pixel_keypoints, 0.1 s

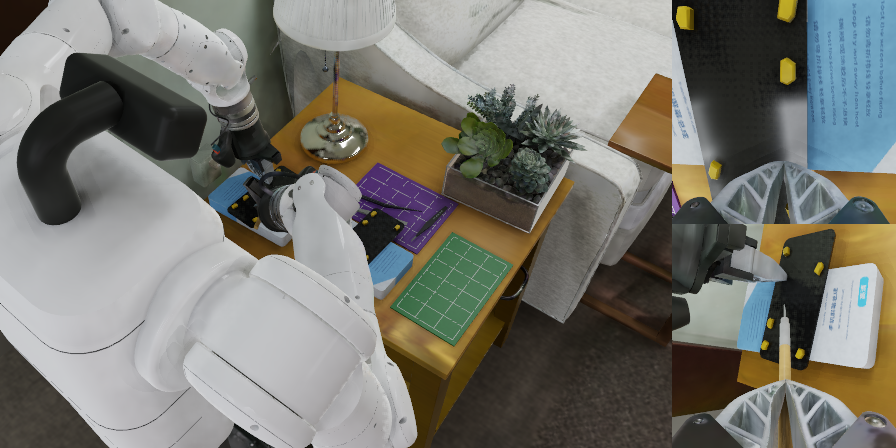R -131 -20 1278, -37 0 93, 71 64 28, 7. L -140 -95 1436, 24 65 72, -74 -36 57, 0. Camera 1089, 0 -64 -77

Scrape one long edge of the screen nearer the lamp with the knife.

R445479500421475501429486499 L413364501428430500435434500
